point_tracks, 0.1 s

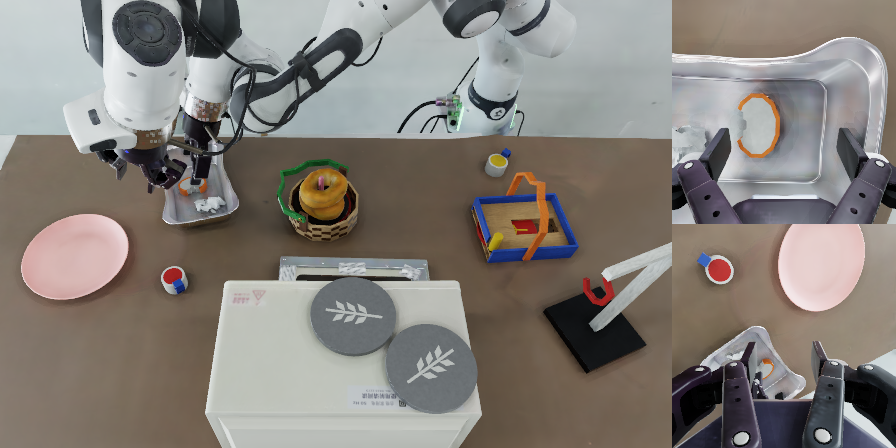R -317 -72 834, -35 38 86, -89 -42 -18, 47. L -317 -120 1146, -35 63 69, -32 -77 55, 88. Camera 887, 3 -59 -80
0: (139.3, 140.2, 0.731)
1: (157.3, 188.0, 0.840)
2: (117.1, 169.9, 0.828)
10: (200.6, 127.7, 1.063)
11: (187.5, 152.2, 1.175)
12: (195.6, 187.4, 1.116)

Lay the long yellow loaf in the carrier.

0: (139.4, 140.2, 0.731)
1: (157.5, 188.1, 0.840)
2: (117.0, 169.8, 0.828)
10: (200.6, 127.5, 1.062)
11: (187.2, 152.3, 1.174)
12: (195.6, 187.4, 1.114)
